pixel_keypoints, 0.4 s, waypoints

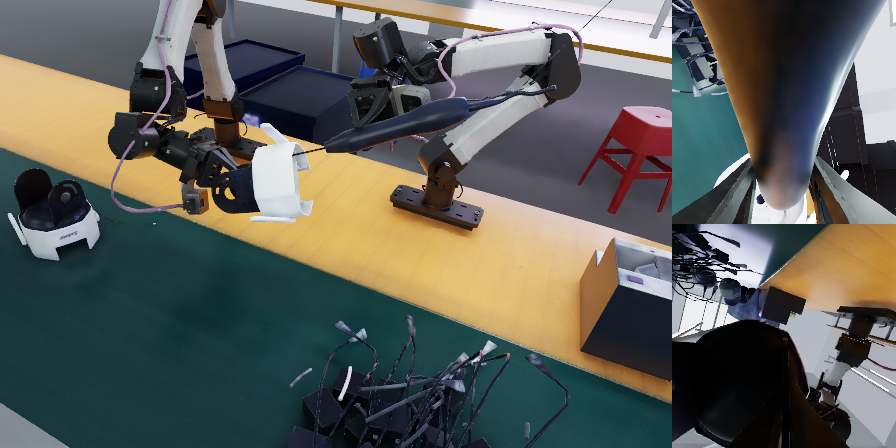R -164 -74 810, 90 43 0, 13 -28 95, 3. L 44 -141 731, -30 70 -64, -29 -71 -64, 35. Camera 580, 7 -81 -58

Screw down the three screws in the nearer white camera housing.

R345392501404440503407437497 L546317507527372528531387497
